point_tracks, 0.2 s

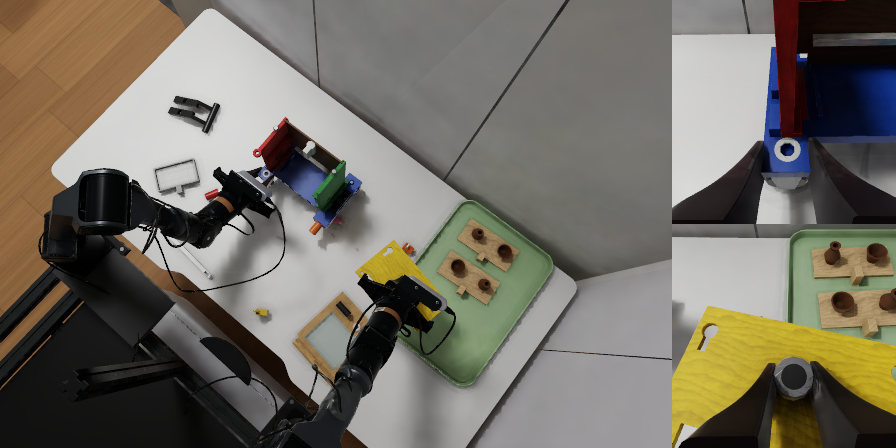R 143 126 1051, 38 -37 85, 81 58 -11, 24. L -167 -110 1181, 53 -56 63, 79 60 -13, 30. Camera 1191, 0 -22 -98
0: (388.3, 315.9, 0.949)
1: (396.4, 279.1, 1.053)
2: (414.2, 291.8, 1.048)
10: (229.2, 204.3, 1.105)
11: (272.0, 182.6, 1.178)
12: (255.4, 170.0, 1.184)

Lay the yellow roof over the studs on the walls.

0: (390.5, 312.6, 0.935)
1: (405.7, 277.9, 1.035)
2: (413.7, 284.0, 1.033)
10: (229.2, 204.3, 1.105)
11: (267.0, 178.9, 1.180)
12: (260.3, 173.8, 1.182)
